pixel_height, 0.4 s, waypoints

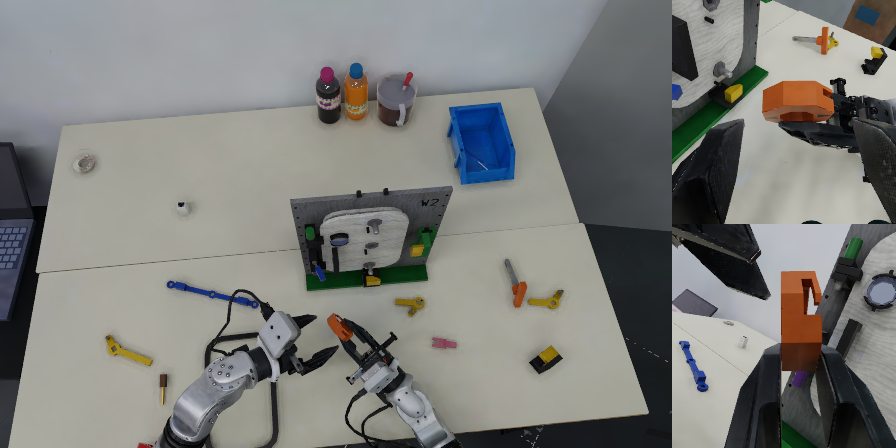R -5 866 223, -68 -31 66, 73 -37 58, 16. L -43 831 204, 80 37 47, 56 -17 -81, 61. Camera 1017, -2 90 44, 100 2 0

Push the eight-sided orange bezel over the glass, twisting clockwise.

R346331144505500486484 L321335185500500500501
